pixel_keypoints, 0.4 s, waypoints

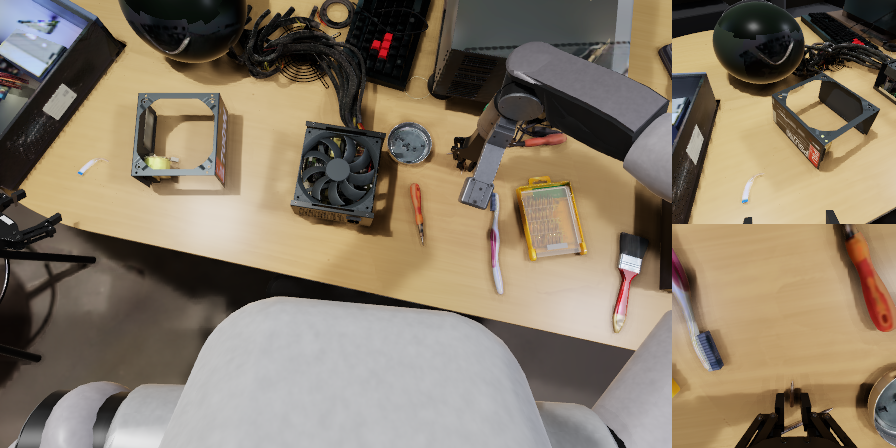R 254 -117 852, -3 27 96, -93 -36 7, 14. L -491 -25 711, 44 -55 70, 84 53 -12, 70. Camera 834, 0 -19 -98

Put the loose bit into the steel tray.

R649371514634416513621409512
